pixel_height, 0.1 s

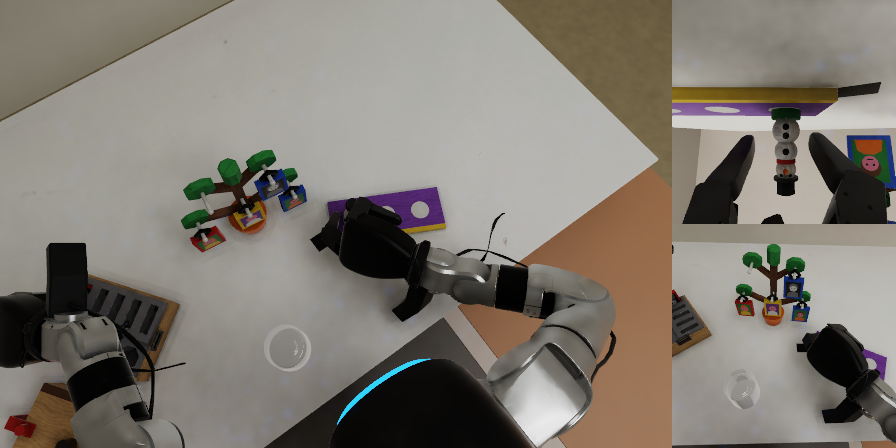R 24 723 267, -12 50 86, -99 0 -14, 51, tips -4 67 147, 0 134 144, -47 55 75. L -413 695 111, 11 94 33, -96 1 29, 11, tips 10 92 132, 11 122 131, 55 59 66. Camera 765, -1 95 32, 100 1 0

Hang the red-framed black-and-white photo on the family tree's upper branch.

R352212045501499502511t500499500i500500500 L070302071500500500493m500500500
